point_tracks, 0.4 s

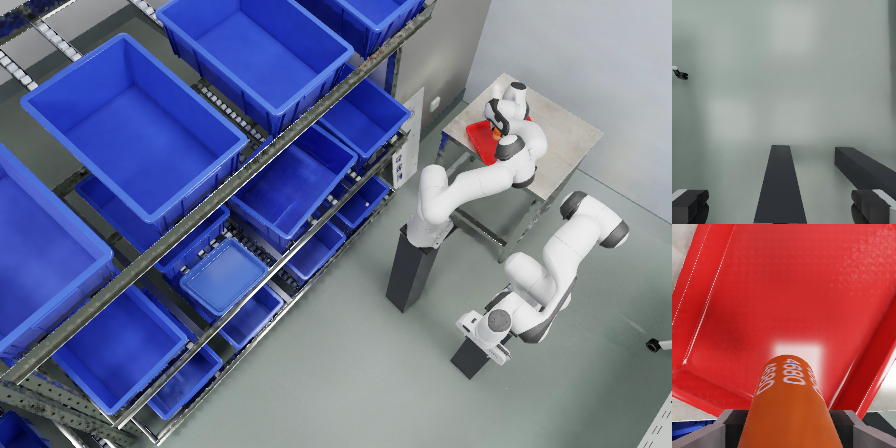R 770 -438 2521, -6 56 82, 70 61 -37, 43. L 492 418 1842, 1 46 89, -69 -64 33, 78. Camera 2104, 1 -49 -87
0: (506.2, 113.3, 2.422)
1: (492.6, 128.2, 2.533)
2: (503.4, 135.5, 2.509)
10: (486.3, 335.0, 1.735)
11: (466.8, 334.3, 1.858)
12: (488.9, 354.5, 1.825)

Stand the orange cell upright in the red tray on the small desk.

0: (510.1, 116.9, 2.491)
1: (498.0, 134.7, 2.586)
2: (501.2, 137.1, 2.579)
